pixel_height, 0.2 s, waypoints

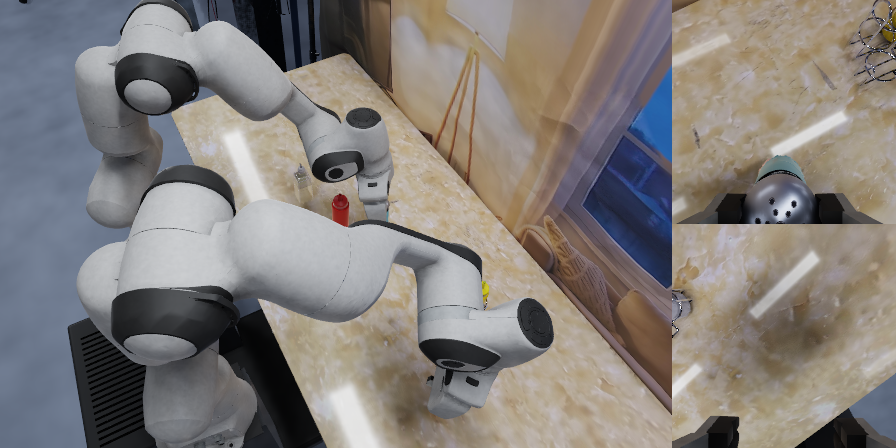R 181 862 281, -30 95 11, -33 0 -94, 52. L 107 922 708, 20 98 -2, -8 -1 -100, 37. Camera 1082, -1 82 57, 100 1 0

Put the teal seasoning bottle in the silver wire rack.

R424383224501502501501 L397222158501497500490
